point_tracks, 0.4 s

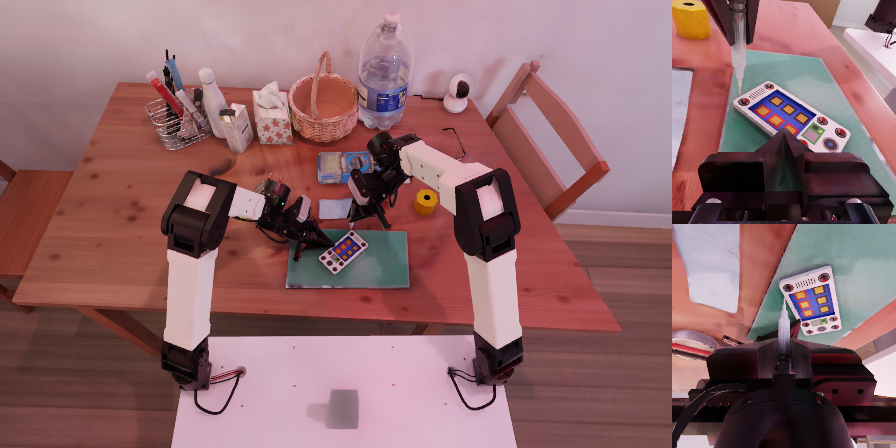R 40 -16 977, -55 58 60, 37 81 -45, 11. L -15 52 1015, 88 39 26, -14 75 -65, 0. Camera 923, 2 -51 -86
0: (382.8, 185.9, 0.905)
1: (350.0, 212.5, 0.984)
2: (354.9, 222.7, 0.970)
10: (286.8, 226.3, 0.984)
11: (329.7, 247.8, 1.009)
12: (330.8, 241.6, 1.021)

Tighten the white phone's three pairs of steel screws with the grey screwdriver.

0: (382.9, 187.4, 0.920)
1: (351.9, 217.5, 0.993)
2: (355.7, 223.8, 0.984)
10: (286.3, 227.0, 0.987)
11: (328.5, 248.5, 1.016)
12: (329.6, 242.3, 1.029)
